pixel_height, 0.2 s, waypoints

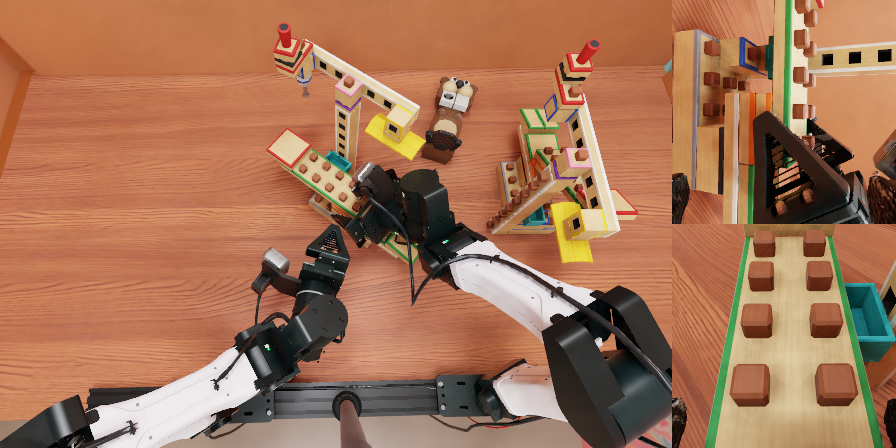R 32 678 295, -68 52 52, 61 1 79, 90. L -14 645 193, 20 31 93, 20 -94 28, 90. Camera 796, 0 94 34, 100 0 0

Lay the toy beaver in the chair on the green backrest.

R353196126503500502501 L329246151500500500501
